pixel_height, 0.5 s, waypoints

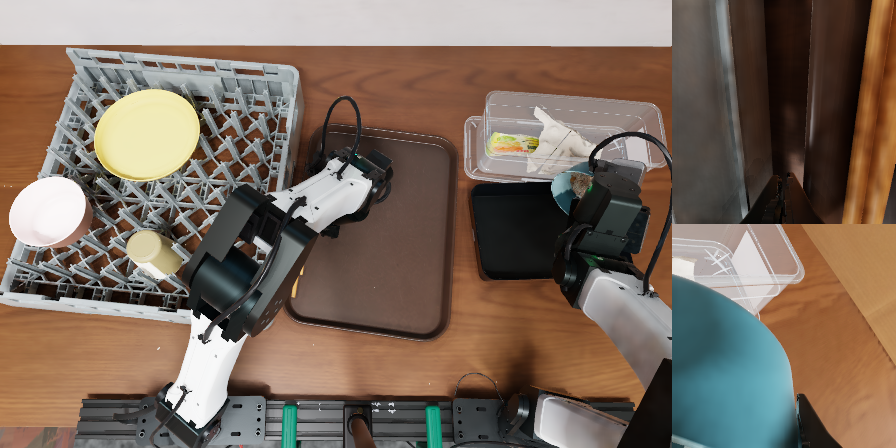R 462 659 263, 72 47 52, 69 -54 -48, 6. L -84 768 284, -59 79 15, 79 61 -10, 2. Camera 792, 0 94 34, 100 0 0

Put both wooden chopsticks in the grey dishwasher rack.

R622214139517502475494 L311222014496499485501
